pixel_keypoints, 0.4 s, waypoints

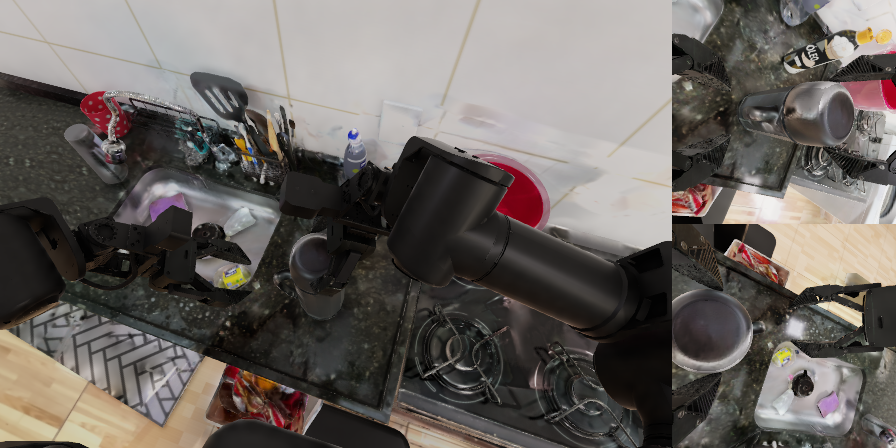R -47 66 613, -49 42 77, 0 -88 48, 93. L -164 101 642, 68 28 68, 13 87 -48, 55. Camera 815, 0 -46 -89

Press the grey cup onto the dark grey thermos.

R509520514475587529476531496 L351562500413611498413551502
